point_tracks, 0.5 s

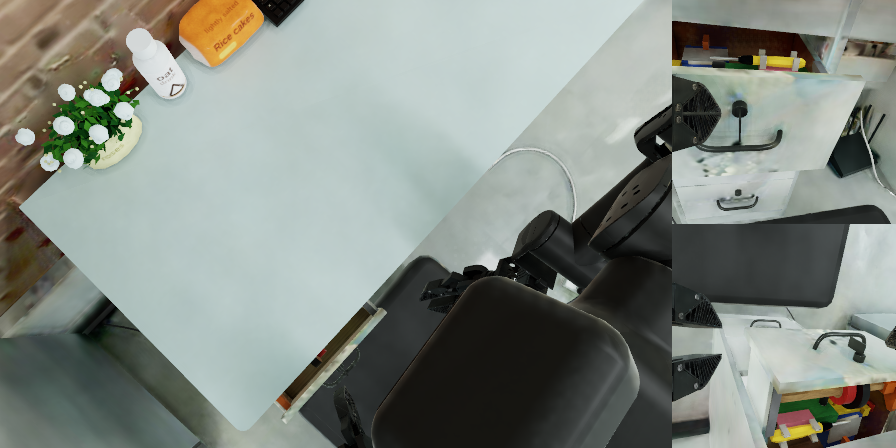R 192 155 1096, -59 28 76, -68 -68 -28, 25. L 12 349 1073, -27 -63 73, 49 56 67, 0. Camera 998, 0 -17 -99
0: (473.1, 287.6, 1.005)
1: (434.6, 305.1, 1.102)
2: (421.1, 291.2, 1.090)
10: (359.9, 449.5, 0.986)
11: (344.3, 396.0, 1.080)
12: (339.6, 392.6, 1.067)

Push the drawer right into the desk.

0: (473.2, 287.7, 1.005)
1: (434.8, 305.3, 1.103)
2: (420.9, 291.1, 1.090)
10: (349.6, 439.5, 1.008)
11: (334.0, 388.0, 1.101)
12: (329.6, 384.5, 1.088)
